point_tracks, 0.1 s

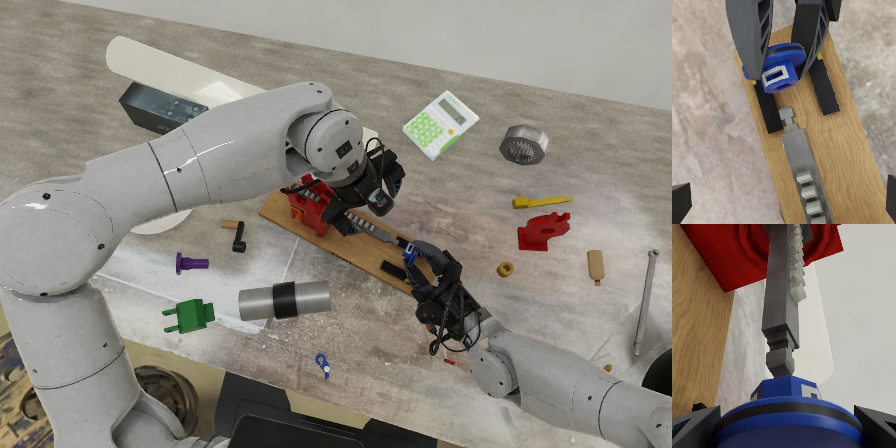R 159 61 913, -52 -69 50, 19 -66 -72, 56. L 66 -23 802, 35 38 85, -71 71 -2, 89. Camera 965, 0 -39 -92
0: (457.5, 303.0, 0.854)
1: (411.4, 266.9, 0.941)
2: (423.7, 243.1, 0.886)
10: (351.7, 178.1, 0.699)
11: (351.9, 233.1, 0.801)
12: (396.7, 188.2, 0.803)

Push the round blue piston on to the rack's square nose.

0: (456.1, 301.8, 0.855)
1: (413.4, 259.6, 0.927)
2: (418.9, 248.7, 0.902)
10: (351.7, 178.1, 0.699)
11: (351.7, 233.2, 0.800)
12: (396.8, 188.0, 0.803)
